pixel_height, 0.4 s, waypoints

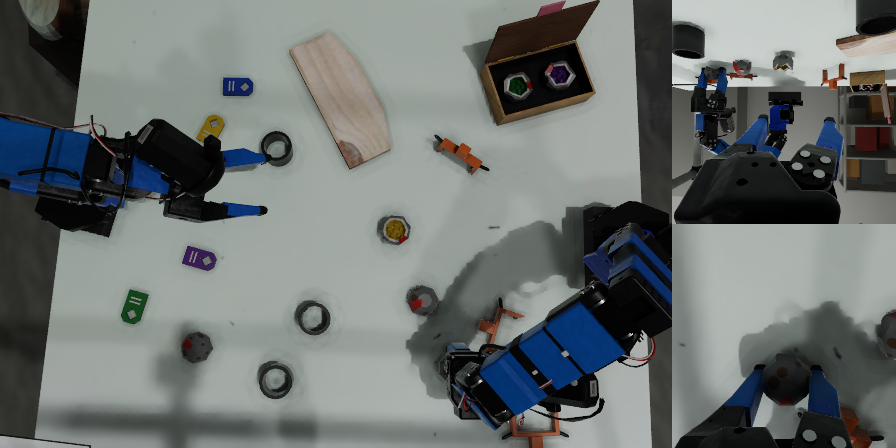R 148 708 -65, 0 100 -1, -1 1 100, 35. L -87 599 132, 89 44 -13, 13 1 99, 49. Camera 722, 0 99 16, 100 0 0

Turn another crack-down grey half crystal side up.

R454367014500501501465 L254193123500500500501
